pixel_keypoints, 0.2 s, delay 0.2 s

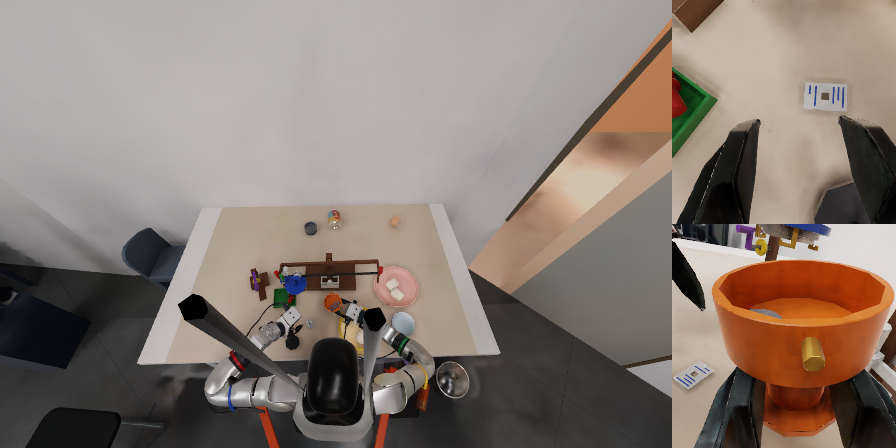R -8 311 986, -88 -31 35, 43 -84 34, 32. L -147 381 994, 47 6 88, 66 64 -40, 45. Camera 1077, 0 -63 -78

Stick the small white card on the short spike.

R526639500497622505499615495 L445656506470660498459637508
